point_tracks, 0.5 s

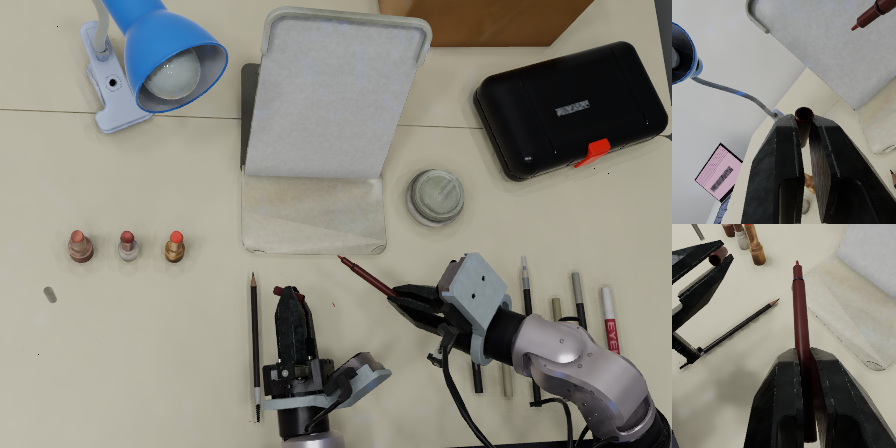R 65 74 789, -82 -27 50, 51 -75 43, 7. L -44 73 769, -11 -97 20, 35 15 92, 8. Camera 874, 23 -29 -93
0: (511.5, 338.2, 0.729)
1: (394.1, 308.4, 0.784)
2: (406.8, 287.0, 0.795)
10: (304.0, 422.9, 0.745)
11: (297.4, 299.0, 0.782)
12: (285.7, 297.3, 0.756)

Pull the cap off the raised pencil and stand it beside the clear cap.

0: (503.5, 344.6, 0.764)
1: (388.1, 305.2, 0.795)
2: (395.9, 294.1, 0.810)
10: (186.4, 407.8, 0.725)
11: (168.0, 294.1, 0.785)
12: (148.8, 295.5, 0.774)
